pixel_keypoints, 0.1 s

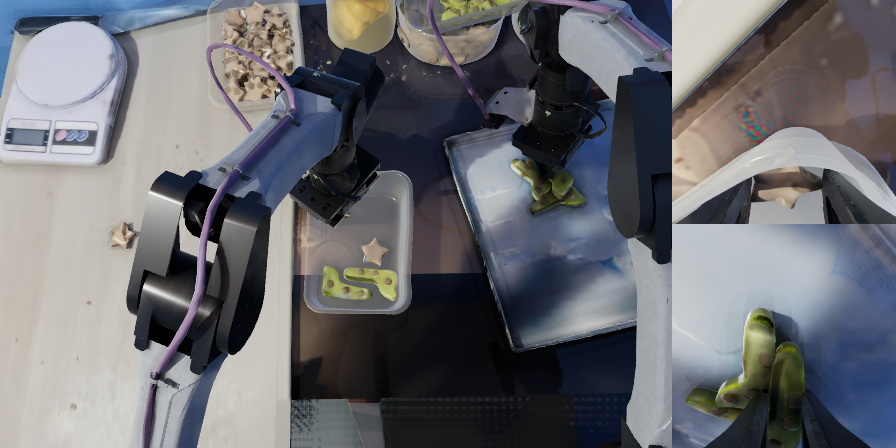R 278 -74 924, 14 56 82, 62 -69 37, 16. L 4 -21 933, 7 42 91, 64 -71 28, 36. Camera 860, -8 -40 -91

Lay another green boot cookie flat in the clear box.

R728284455709399462722374461 L493380458516429464485478462
